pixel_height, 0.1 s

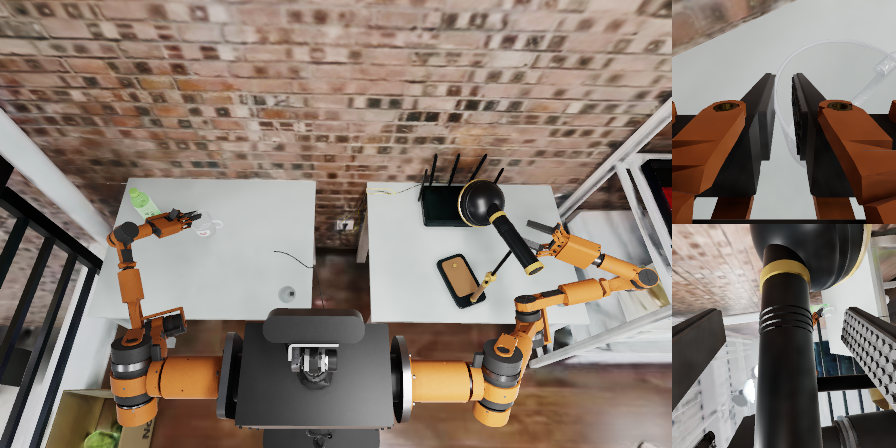R 554 1006 517, -89 8 46, 2 99 -13, 71. L -503 1329 738, 48 63 62, 79 0 -61, 10. Camera 1449, 2 88 47, 100 -2 0

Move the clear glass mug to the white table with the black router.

R522231443500500500501 L204213120498501499490
